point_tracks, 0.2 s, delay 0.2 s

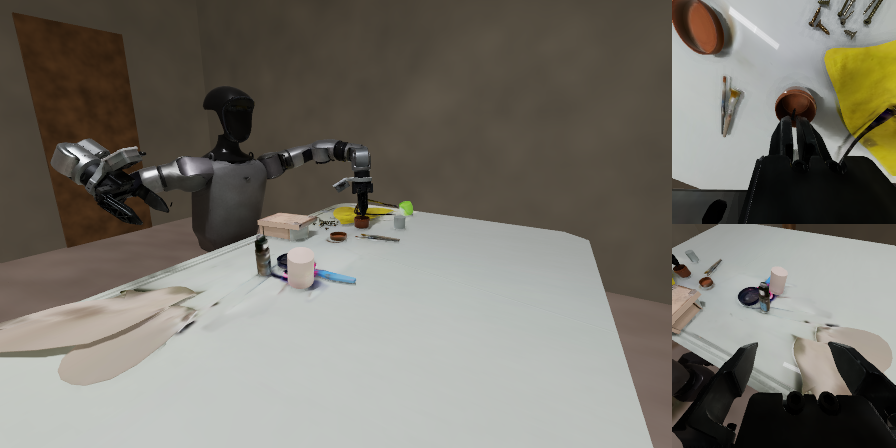R -356 -19 651, 81 58 9, -10 30 -95, 81. L 86 -37 1078, 4 98 17, -5 -17 98, 5. Camera 317, 0 -96 -28
0: (96.7, 176.7, 0.640)
1: (166.4, 207.4, 0.699)
2: (133.4, 221.5, 0.603)
10: (361.9, 174.3, 1.057)
11: (362.5, 211.8, 1.090)
12: (363.6, 212.9, 1.065)

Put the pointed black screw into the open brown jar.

0: (96.7, 176.6, 0.640)
1: (166.4, 207.3, 0.699)
2: (133.4, 221.4, 0.603)
10: (361.8, 177.0, 1.059)
11: (362.8, 214.4, 1.090)
12: (363.6, 215.3, 1.070)
